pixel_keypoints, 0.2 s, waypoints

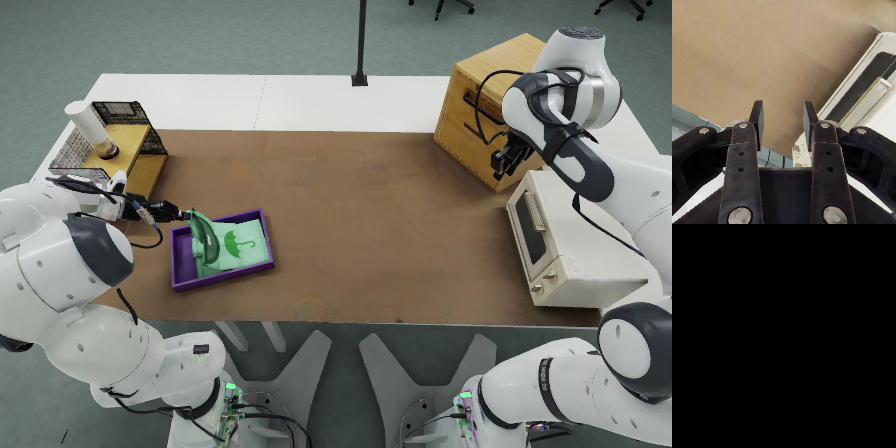R 415 -126 892, 1 56 83, 87 -41 27, 33. L -439 -20 1054, 77 18 61, 63 -28 -72, 12. Camera 1008, -1 -56 -83

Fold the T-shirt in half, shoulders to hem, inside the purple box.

R687369500659430500675418500 L298493537343501539342504531
